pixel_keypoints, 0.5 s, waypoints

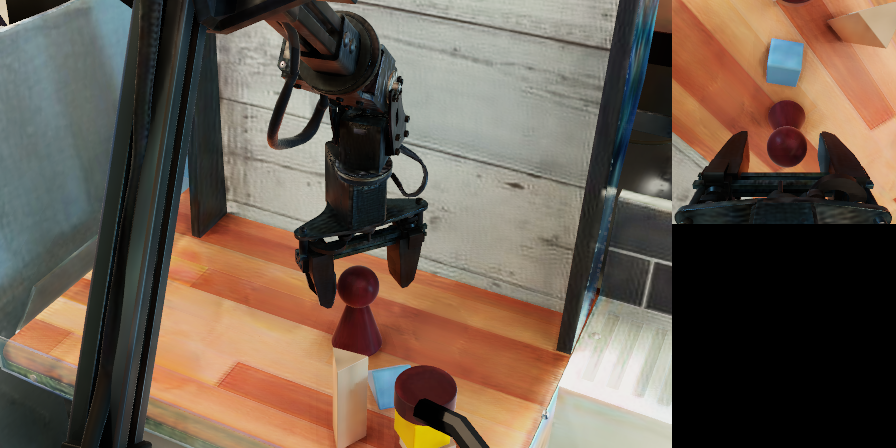R 18 39 731, 0 81 59, -92 23 -32, 55. Camera 513, 0 -82 -57

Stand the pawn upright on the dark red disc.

R529381507572569506475607504
